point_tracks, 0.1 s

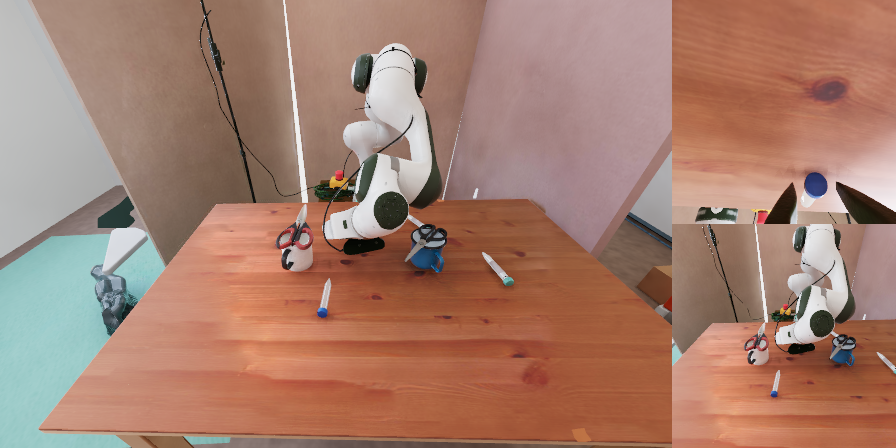R 43 19 821, -18 13 97, -96 18 -20, 42. Camera 490, -4 -83 -55
0: (360.0, 225.5, 0.704)
1: (358.8, 228.4, 0.827)
2: (340.3, 231.9, 0.814)

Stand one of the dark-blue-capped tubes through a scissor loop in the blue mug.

0: (359.4, 225.5, 0.708)
1: (357.7, 228.6, 0.831)
2: (340.6, 231.9, 0.819)
